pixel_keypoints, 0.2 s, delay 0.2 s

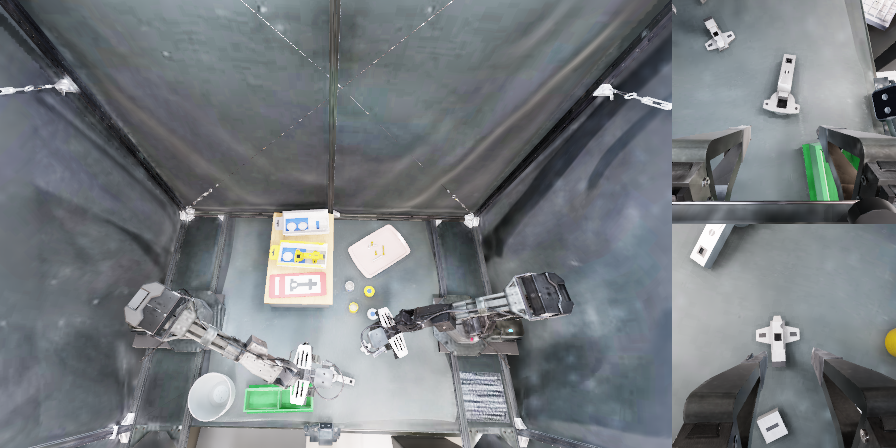R 125 386 1009, -54 53 65, -37 -85 39, 33. L -56 467 936, 46 44 77, -11 89 -44, 62. Camera 1135, 3 -44 -90

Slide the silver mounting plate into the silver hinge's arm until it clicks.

R562659514545690514536662518 L460722500480751498484702502
